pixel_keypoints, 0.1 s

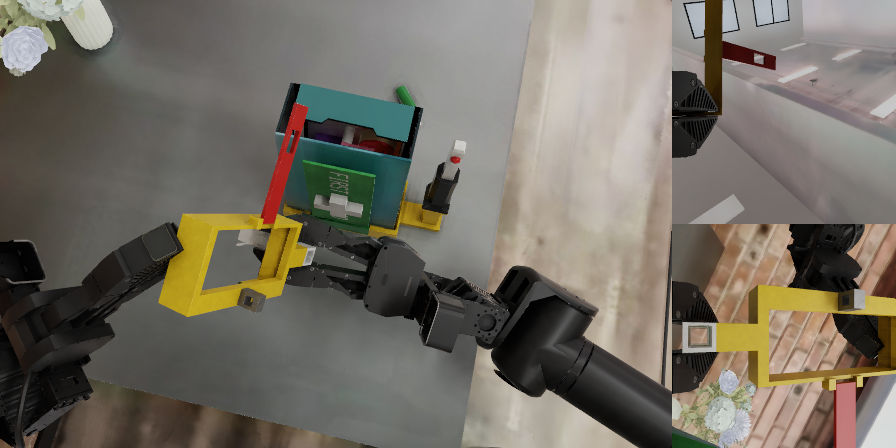R -76 18 748, -96 -29 -7, 29 -94 -15, 21. L -142 17 557, 77 -54 -35, -40 1 -91, 4. Camera 901, 0 -31 -95

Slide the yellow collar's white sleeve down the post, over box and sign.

R533569501430541500436508502 L243634499315532481350528517
